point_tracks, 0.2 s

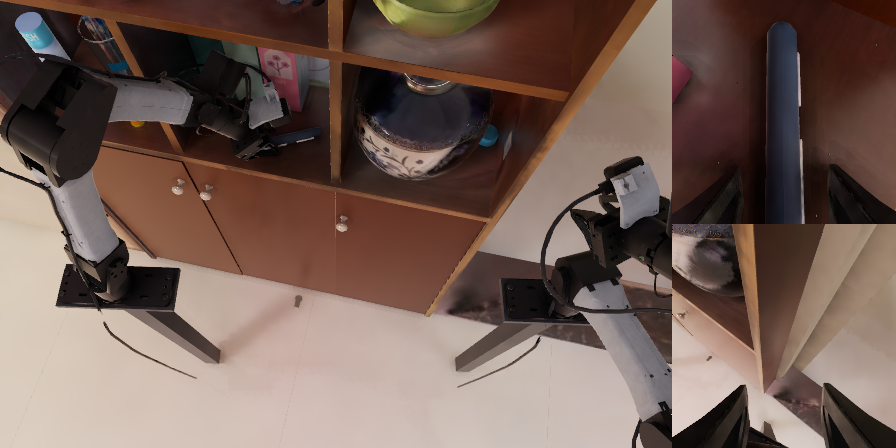R 373 -21 759, -26 -40 88, 90 -43 6, 45. L -129 -170 1050, 57 18 80, 26 89 -38, 51. Camera 918, 0 -39 -92
0: (657.2, 245.5, 0.654)
1: (572.2, 218.9, 0.757)
2: (611.0, 199.8, 0.761)
10: (228.2, 120.2, 0.954)
11: (276.0, 154.7, 1.036)
12: (268.4, 125.8, 1.064)

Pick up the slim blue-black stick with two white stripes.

0: (659.7, 248.4, 0.651)
1: (573.9, 219.3, 0.753)
2: (613.1, 200.0, 0.757)
10: (228.5, 120.1, 0.954)
11: (276.4, 153.6, 1.037)
12: (269.6, 126.7, 1.062)
